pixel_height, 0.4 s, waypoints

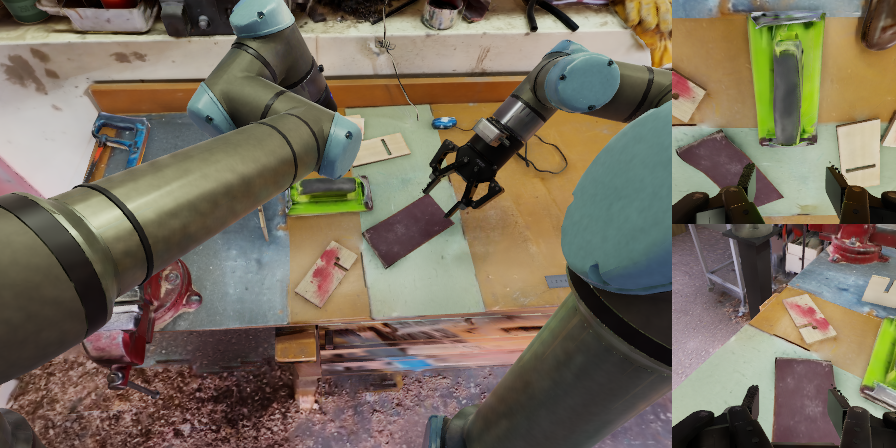R 208 622 397, -58 70 -41, -58 0 81, 59. L 23 596 484, 38 92 2, -6 0 100, 60. Camera 742, 2 87 49, 100 -2 0

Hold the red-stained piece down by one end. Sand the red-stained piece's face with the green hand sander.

done
